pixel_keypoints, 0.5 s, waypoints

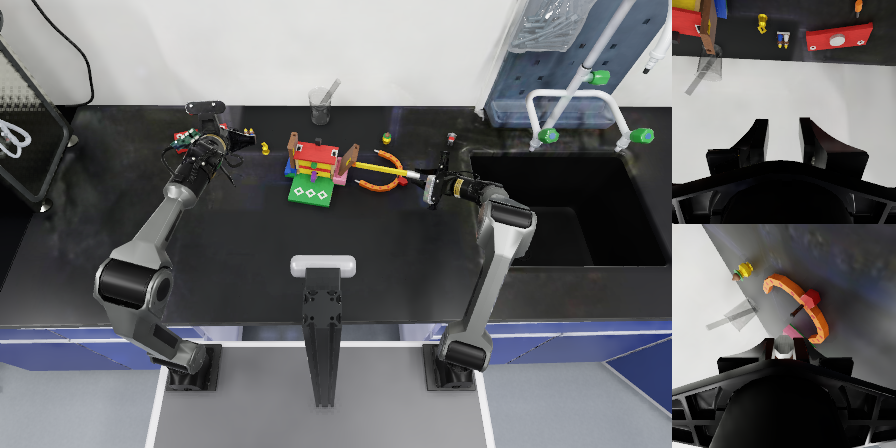R 235 -138 1185, -70 -30 65, -16 95 27, 18. L -263 -209 967, -6 -41 91, -100 7 -4, 29. Camera 1038, 2 -50 -87

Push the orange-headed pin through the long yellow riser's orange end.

R610436484575417490574427485 L378385500377368500401366500
